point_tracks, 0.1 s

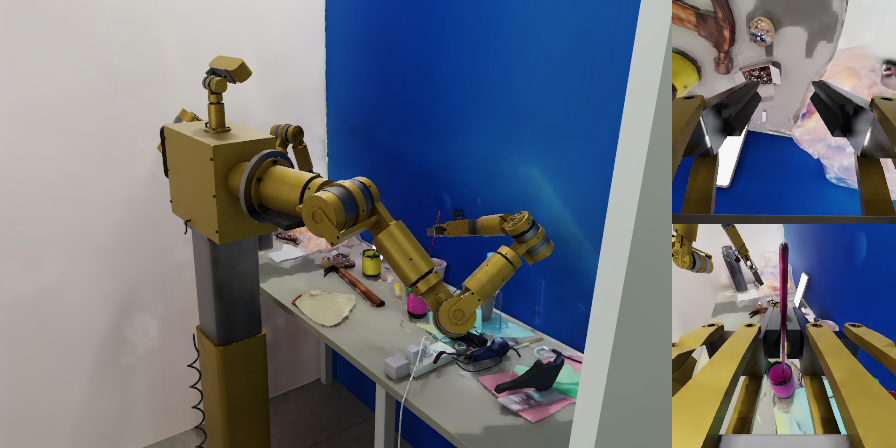R 278 21 1719, -36 6 93, 93 -4 36, 5. L -41 16 2193, 25 84 49, -70 -19 69, 52. Camera 890, 0 -94 -34
0: (457.3, 229.2, 1.608)
1: (430.3, 231.7, 1.715)
2: (437.9, 231.4, 1.724)
10: (315.8, 200.1, 2.134)
11: (317.8, 226.5, 2.218)
12: (331.5, 230.5, 2.168)

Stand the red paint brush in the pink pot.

0: (457.7, 227.8, 1.608)
1: (431.5, 230.3, 1.716)
2: (437.7, 230.0, 1.724)
10: (314.1, 212.3, 2.117)
11: (318.0, 238.5, 2.199)
12: (326.9, 244.9, 2.140)
